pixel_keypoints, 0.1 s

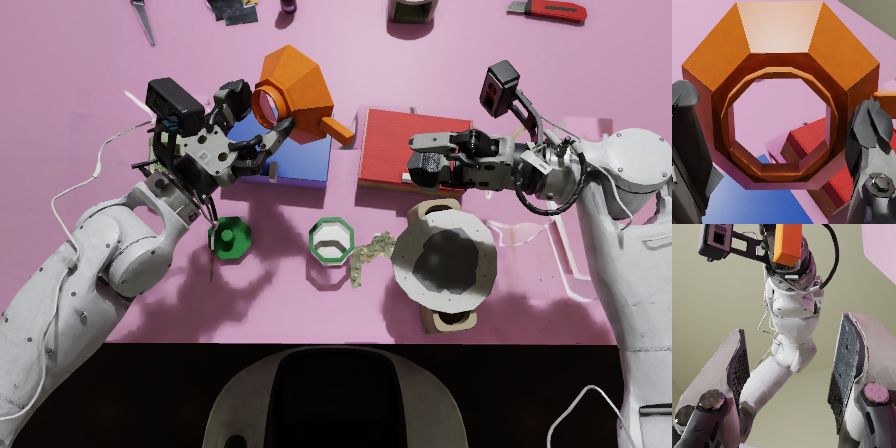R 98 -86 715, -98 -14 13, 6 42 91, 43. L -87 -147 736, 68 -71 18, 72 59 -38, 67. Camera 925, 0 -17 -98

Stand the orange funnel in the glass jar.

R692414501598364491589412494 L388426502468343497444311477
